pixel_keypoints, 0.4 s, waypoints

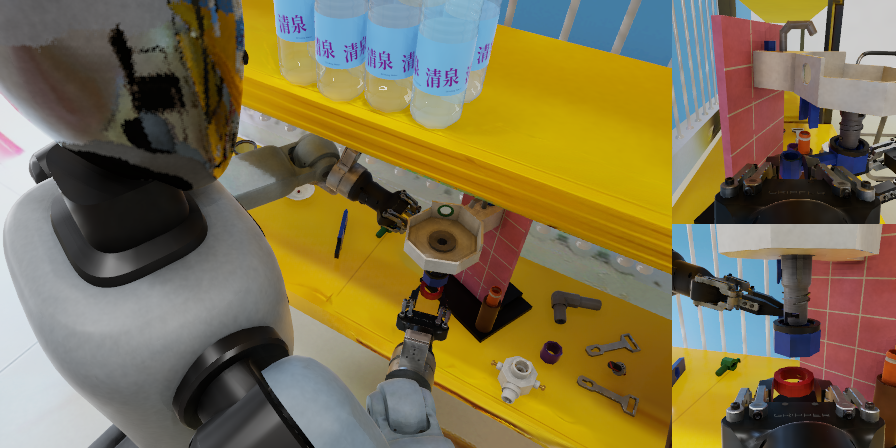R 186 132 1019, 30 -51 81, 95 22 -22, 44. L 197 25 1033, 81 56 -19, -55 60 -59, 25. Camera 924, 0 -70 -71

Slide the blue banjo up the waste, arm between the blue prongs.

R584661499581594497607604500 L549459487596516492603500486
